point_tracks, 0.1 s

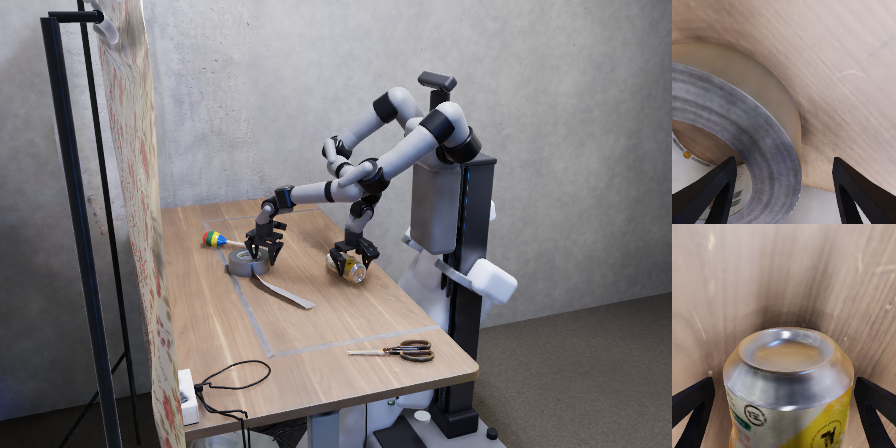R 53 142 1888, 0 93 35, -85 19 -50, 89. L -230 115 1941, -6 93 36, 90 21 -38, 62. Camera 818, 0 -94 -34
0: (353.8, 233.7, 1.845)
1: (367.7, 265.8, 1.915)
2: (338.4, 273.7, 1.860)
10: (264.5, 225.0, 1.898)
11: (274.8, 263.0, 1.925)
12: (252.9, 257.1, 1.956)

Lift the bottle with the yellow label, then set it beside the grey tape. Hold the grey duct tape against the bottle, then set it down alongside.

0: (353.4, 235.1, 1.845)
1: (367.3, 267.4, 1.915)
2: (337.9, 275.2, 1.859)
10: (264.4, 226.1, 1.901)
11: (274.5, 264.1, 1.929)
12: (252.4, 257.9, 1.960)
